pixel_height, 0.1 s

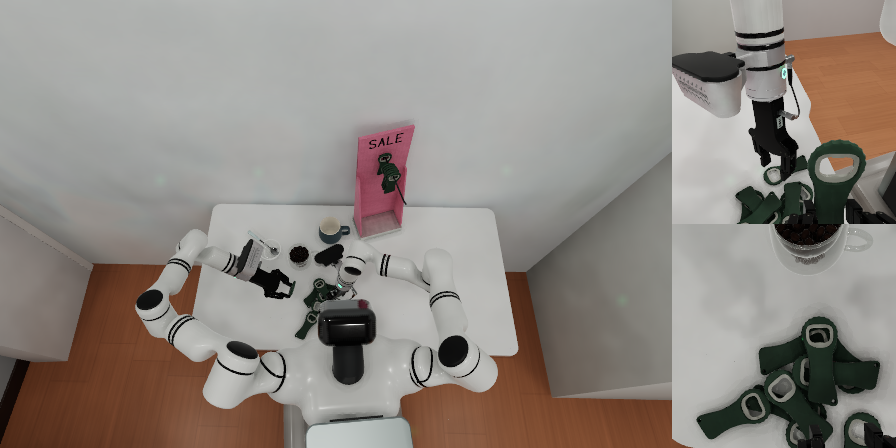R -13 1307 391, -16 99 -2, 83 15 54, 41. L -166 1177 374, 73 66 -17, -23 1 -97, 30. Camera 1411, -1 89 46, 100 1 0

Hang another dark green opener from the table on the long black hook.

R333296077501503500505 L287290233500500500470
